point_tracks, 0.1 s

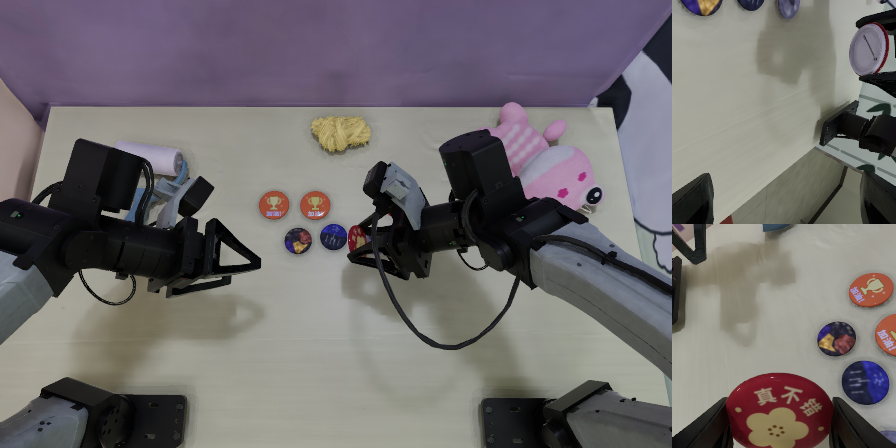R 35 24 632, -84 18 51, 25 -71 65, 49. L -127 57 594, 77 24 59, 64 -32 -70, 73. Camera 744, -1 -30 -95
0: (448.9, 226.4, 0.571)
1: (356.9, 262.0, 0.609)
2: (367.8, 223.6, 0.655)
10: (137.4, 249.6, 0.524)
11: (253.7, 259.3, 0.562)
12: (217.7, 278.4, 0.627)

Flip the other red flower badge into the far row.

0: (435.6, 205.7, 0.584)
1: (352.4, 238.7, 0.643)
2: (369.4, 208.7, 0.683)
10: (122.4, 237.0, 0.523)
11: (234.2, 253.2, 0.586)
12: (187.9, 264.2, 0.640)
